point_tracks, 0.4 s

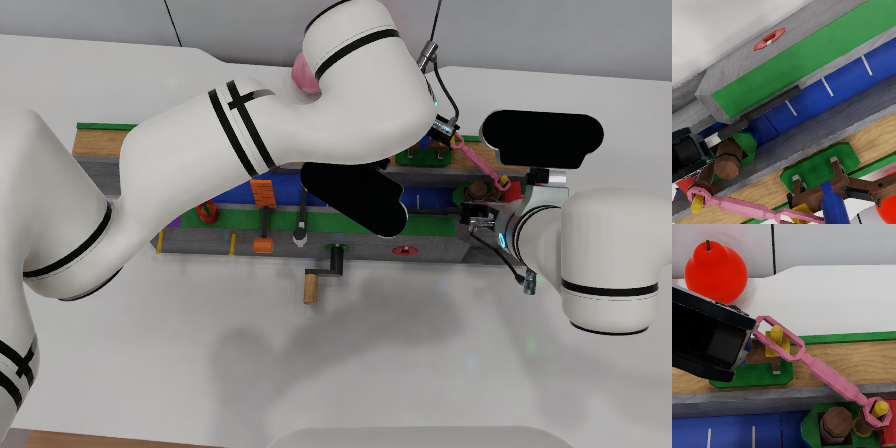R 184 -18 696, 2 -14 99, 100 3 -2, 15. L 100 -117 667, 26 -8 96, -85 -49 19, 25. Camera 771, 0 -38 -93
0: (517.7, 222.4, 0.577)
1: (474.6, 208.1, 0.697)
2: (503.8, 209.1, 0.696)
10: (408.1, 110.5, 0.551)
11: (405.7, 113.2, 0.671)
12: (440.3, 131.2, 0.662)

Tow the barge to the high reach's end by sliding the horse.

0: (517.8, 222.4, 0.577)
1: (480.0, 208.3, 0.696)
2: (498.4, 208.9, 0.696)
10: (413.9, 115.3, 0.575)
11: (411.2, 117.3, 0.695)
12: (444.0, 134.5, 0.686)
